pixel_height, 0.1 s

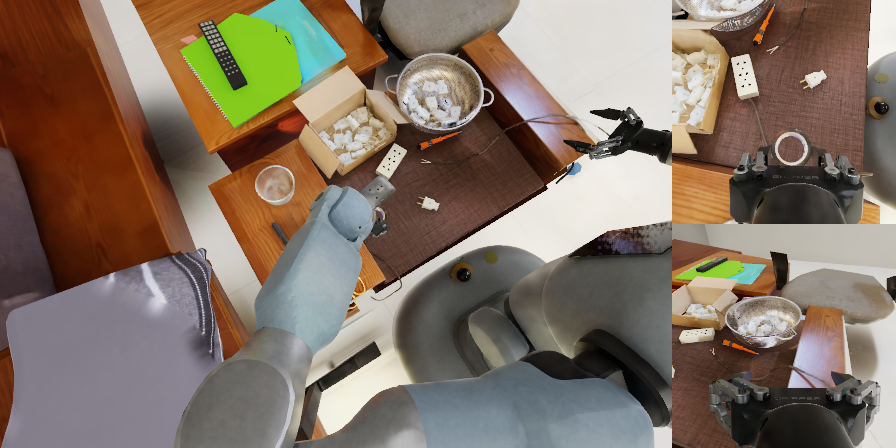R 559 774 431, -59 57 57, 69 0 72, 104. L 91 838 231, 28 92 26, 64 2 -77, 53. Camera 959, 0 97 24, 100 0 0

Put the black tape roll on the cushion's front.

L390224086498528499460
